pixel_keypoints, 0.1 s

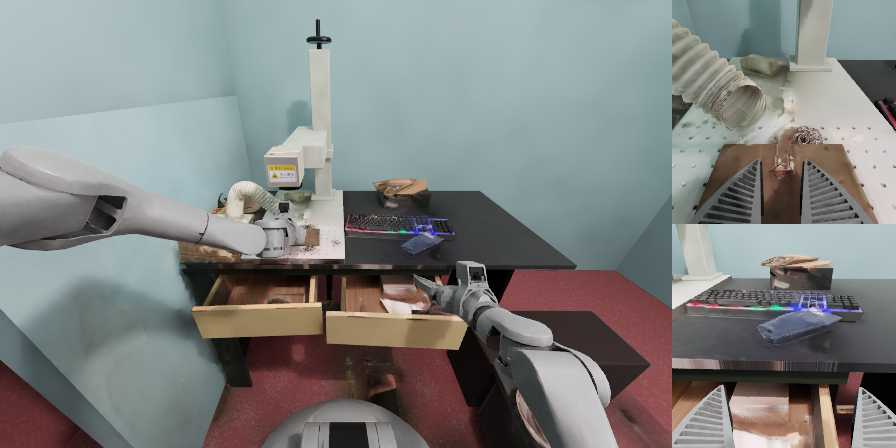R 298 161 721, 0 -10 99, 100 -1 -1, 119. L -146 28 894, 1 -1 100, 100 0 -1, 38. Base. Camera 510, 0 -87 -50

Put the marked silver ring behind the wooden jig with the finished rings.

R620604500578581500623581500 L454514507470511506452511506 B500500500
